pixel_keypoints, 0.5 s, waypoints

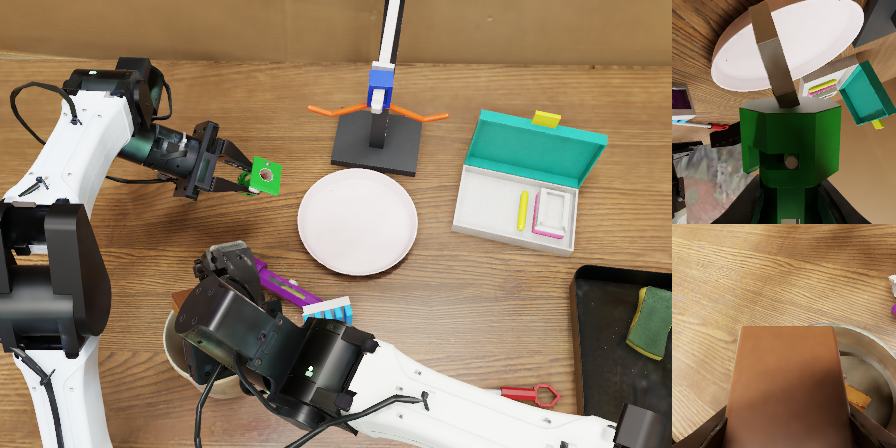R -148 113 703, -56 -6 83, 82 -17 54, 47. L -113 -58 836, 83 29 47, 28 -95 11, 24. Camera 867, 1 -46 -89

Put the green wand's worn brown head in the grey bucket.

R418690524334681512410646531 L331393504418429503413449506
